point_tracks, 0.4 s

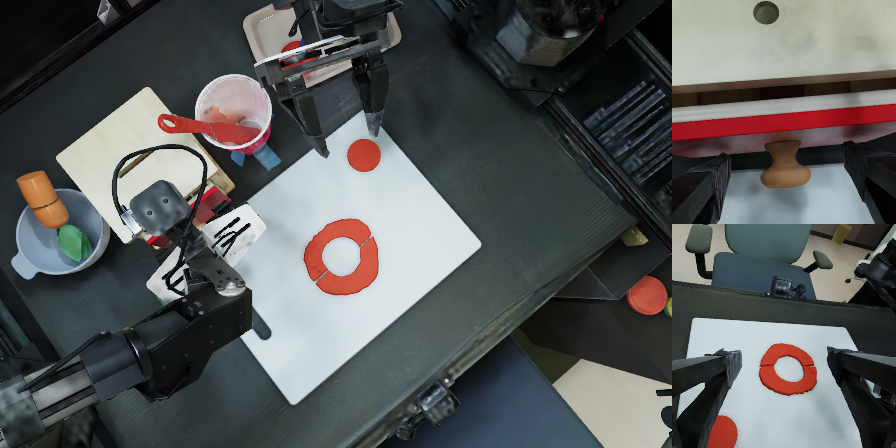R 14 -99 532, 31 91 29, -85 40 -35, 62. L -189 4 641, -40 -39 83, 78 -63 8, 54. Camera 693, 0 -13 -99
0: (314.9, 30.4, 0.497)
1: (377.5, 126.2, 0.547)
2: (317.4, 150.1, 0.518)
10: (214.8, 267.8, 0.542)
11: (220.3, 210.1, 0.644)
12: (177.4, 243.8, 0.638)

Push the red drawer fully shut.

0: (314.9, 30.4, 0.497)
1: (377.5, 126.2, 0.547)
2: (317.3, 150.2, 0.518)
10: (201.8, 255.6, 0.541)
11: (209.0, 199.5, 0.643)
12: (165.5, 232.9, 0.637)
